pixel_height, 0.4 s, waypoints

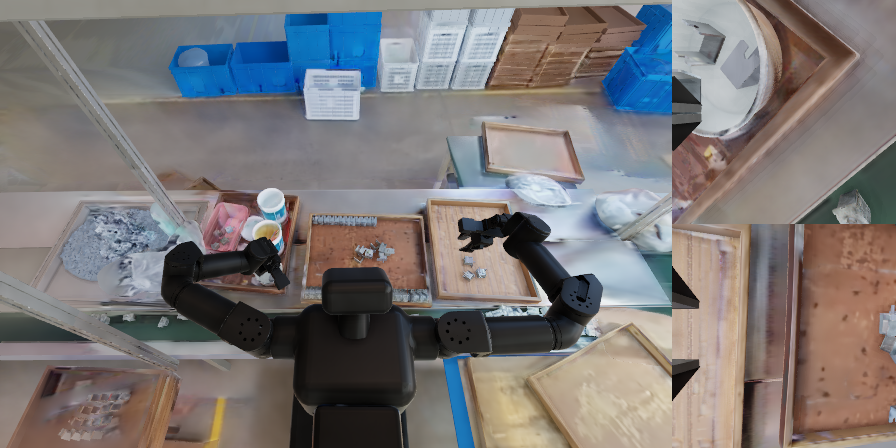R 461 1058 613, -34 93 18, 4 -17 98, 39. L -345 1203 571, -39 92 8, -71 -24 -66, 1. Camera 1274, -2 83 56, 100 2 0

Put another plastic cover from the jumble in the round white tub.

R463244216500500500499 L261275050500500500499
